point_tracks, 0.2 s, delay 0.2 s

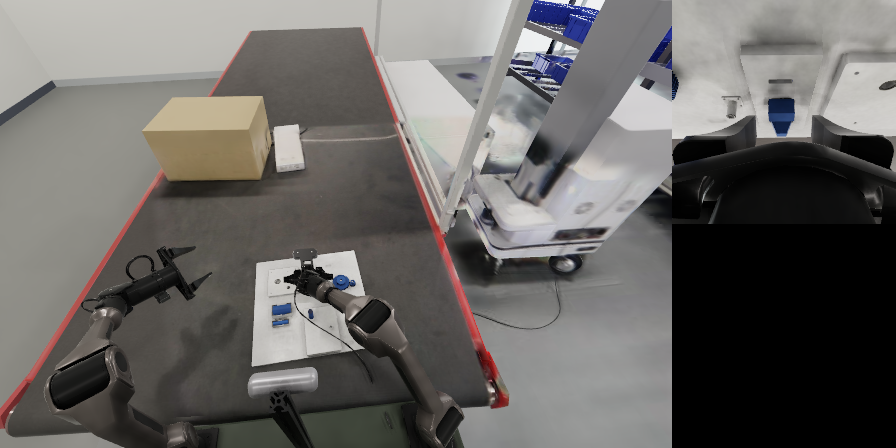R -97 182 1056, -9 13 99, -99 11 -10, 47. L -405 114 870, 55 -33 77, 54 84 -2, 85. Camera 925, -2 -69 -72
0: (309.0, 276.4, 0.938)
1: (318.4, 273.6, 1.060)
2: (299.7, 276.1, 1.053)
10: (158.0, 282.1, 0.778)
11: (208.4, 277.6, 0.869)
12: (189.7, 247.5, 0.872)

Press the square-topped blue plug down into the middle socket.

0: (309.3, 277.5, 0.941)
1: (319.1, 275.0, 1.063)
2: (300.4, 277.5, 1.057)
10: (158.0, 282.1, 0.778)
11: (208.5, 277.8, 0.869)
12: (189.7, 247.4, 0.872)
